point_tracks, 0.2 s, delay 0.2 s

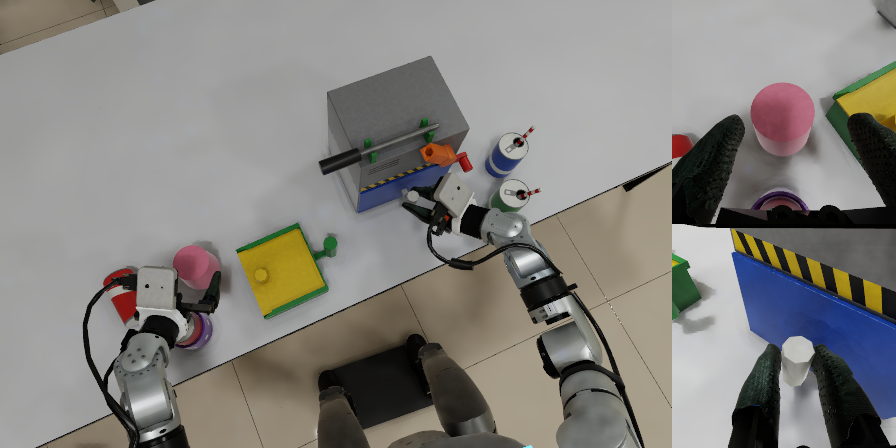R 132 -43 848, -78 -33 54, 51 -82 25, 21. L -227 82 761, 7 -56 82, 100 8 -3, 74. Camera 869, 0 -29 -96
0: (477.8, 221.4, 0.783)
1: (407.1, 208.6, 0.843)
2: (418.3, 189.4, 0.853)
10: (161.0, 335.5, 0.663)
11: (219.3, 279.7, 0.760)
12: (159.3, 274.7, 0.763)

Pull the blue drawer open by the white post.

0: (491.5, 251.2, 0.769)
1: (421.5, 230.9, 0.831)
2: (427.1, 221.2, 0.836)
10: (161.1, 335.5, 0.663)
11: (219.3, 279.7, 0.760)
12: (159.3, 274.7, 0.763)
